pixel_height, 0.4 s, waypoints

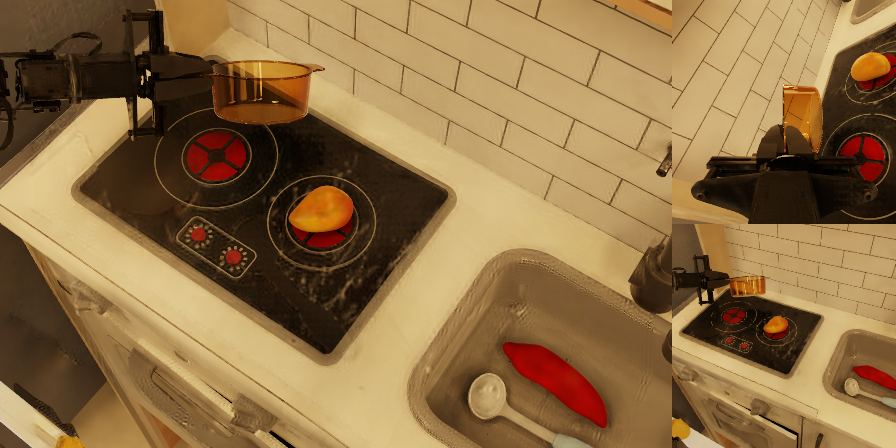R -111 531 461, 91 28 30, -3 78 -63, 2. Camera 689, 0 86 52, 100 0 0

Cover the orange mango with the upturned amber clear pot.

R218096168425477480498
